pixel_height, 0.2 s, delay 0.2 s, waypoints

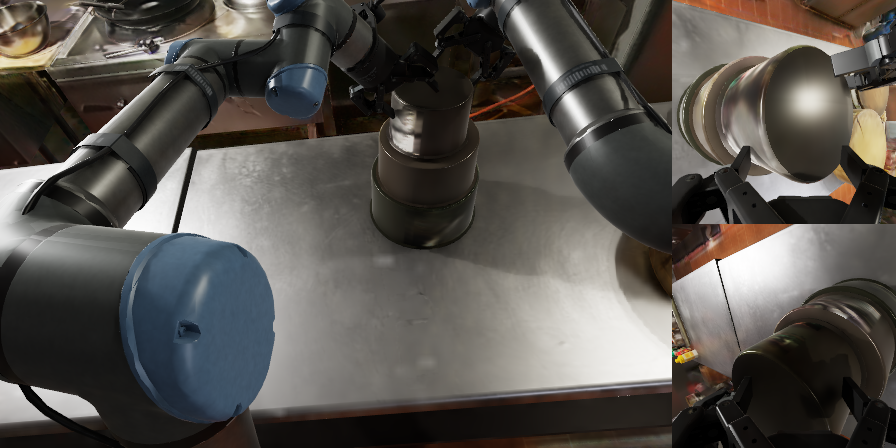R 167 490 735, -62 78 -12, 79 61 -11, 88. L 95 484 658, 59 78 20, 81 -59 -8, 88. Camera 827, -8 78 62, 99 10 0

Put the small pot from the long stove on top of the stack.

R446078338500499501500 L417103342501500499500
